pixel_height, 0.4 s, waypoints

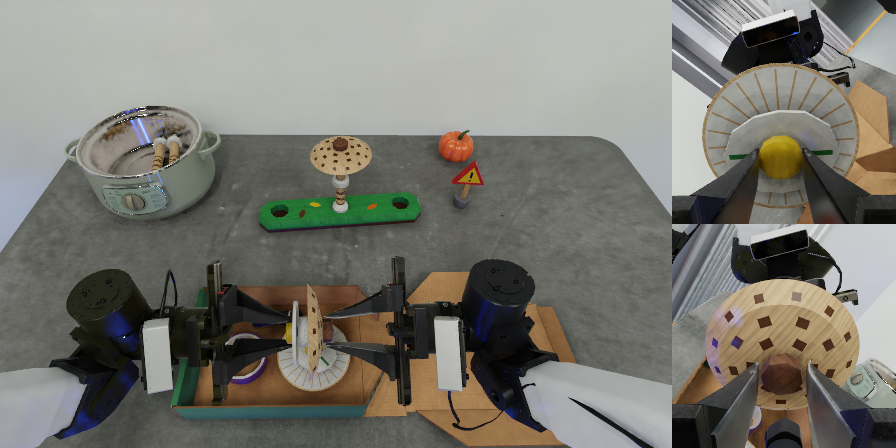R -1 421 195, -100 4 -1, -3 -56 83, 29. L -61 421 194, 100 1 1, 0 76 -65, 26. Camera 605, 0 76 65, 100 0 0

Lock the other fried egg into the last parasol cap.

R340327183497501500518 L278329181502498500474
